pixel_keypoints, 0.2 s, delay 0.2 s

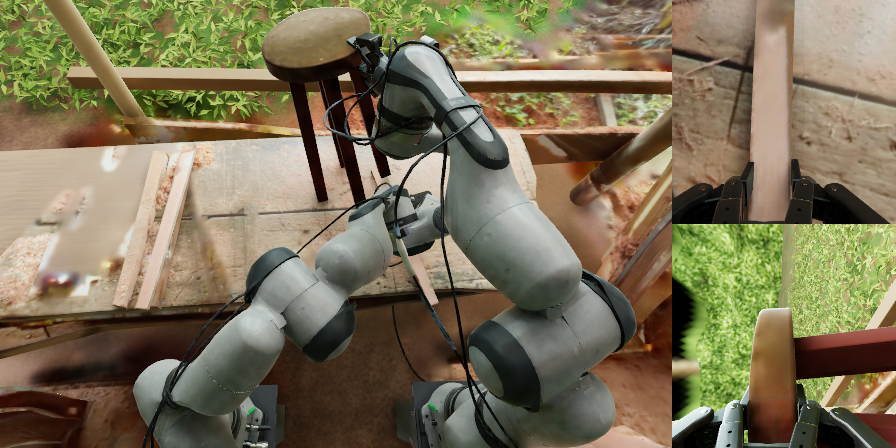R 40 -378 874, -53 -66 53, 14 55 83, 42. L 219 24 1288, -11 10 99, 95 -27 14, 37. Camera 1206, 1 -41 -91

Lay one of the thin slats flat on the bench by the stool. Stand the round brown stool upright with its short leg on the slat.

R572304507538253517537266482 L578502510569506507564509511
